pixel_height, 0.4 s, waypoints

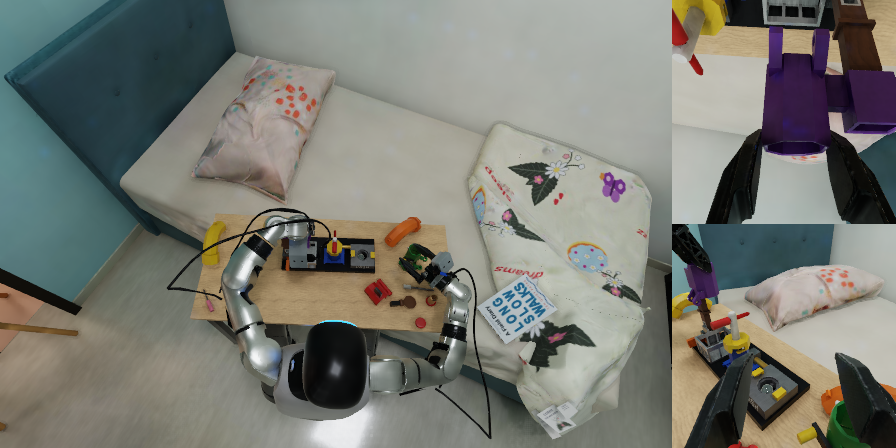R 228 935 424, -70 0 71, 71 1 70, 58. L -78 919 498, 3 86 50, -100 2 4, 43. Camera 1226, 2 87 48, 100 -2 0

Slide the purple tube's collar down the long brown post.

R410253291500500500501 L303228301500500500458
